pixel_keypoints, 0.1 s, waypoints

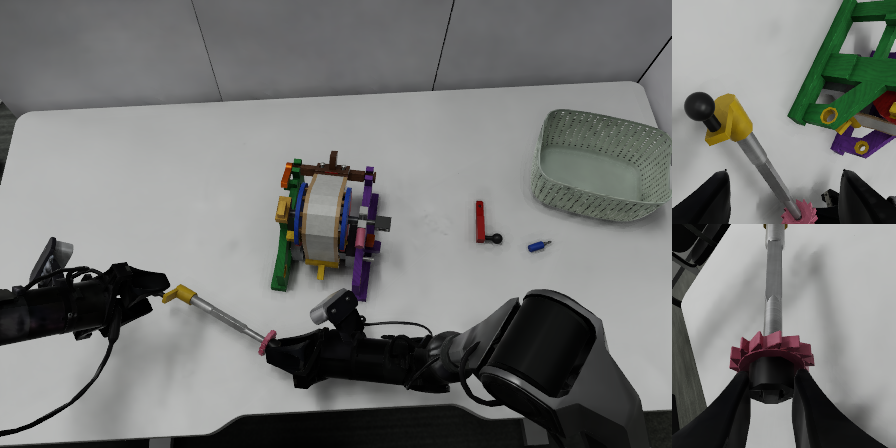R -82 182 805, -92 1 40, 39 -24 89, 19. L -252 94 759, 63 -6 78, 58 -63 -52, 50. Camera 861, -2 -43 -90

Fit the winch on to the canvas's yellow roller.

R521698502440694511447684490 L231644549319579553307642542
